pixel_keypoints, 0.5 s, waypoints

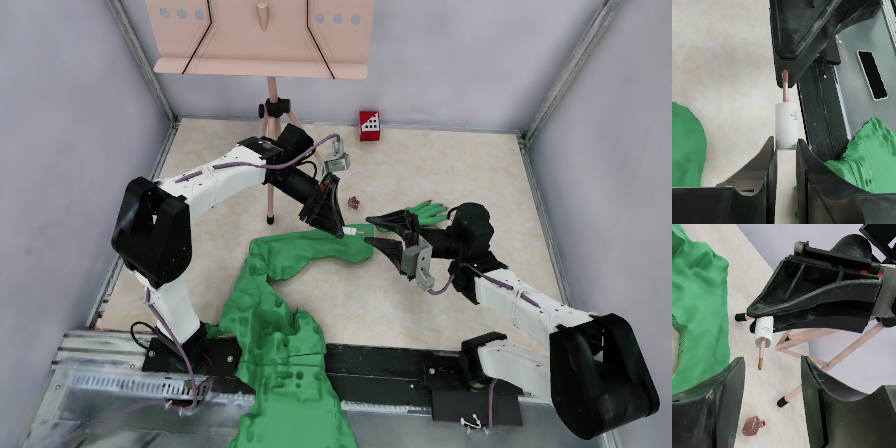R 73 16 751, -100 -6 7, 3 -91 -42, 42. L 10 9 771, 86 51 5, -18 39 -90, 14. Camera 860, 1 -52 -85

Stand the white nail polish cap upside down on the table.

R594523507534538511536494509 L456463500503511504506503497
